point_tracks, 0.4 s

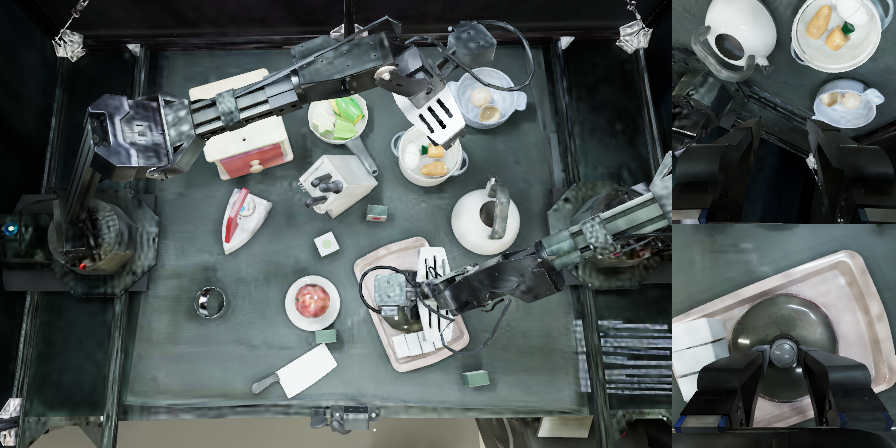R 131 135 883, -33 23 91, 0 -97 24, 26. L 166 -147 752, 54 19 82, -44 -77 47, 35. Camera 925, -1 -24 -97
0: (444.9, 292.5, 0.774)
1: (409.7, 312.4, 0.878)
2: (408.7, 286.6, 0.889)
10: (412.3, 96.1, 0.654)
11: (435.4, 115.5, 0.765)
12: (454.8, 140.0, 0.739)

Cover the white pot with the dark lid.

0: (445.0, 292.5, 0.774)
1: (409.6, 310.5, 0.879)
2: (408.8, 288.5, 0.888)
10: (392.1, 126.5, 0.637)
11: (413.9, 141.4, 0.751)
12: (436.3, 165.4, 0.726)
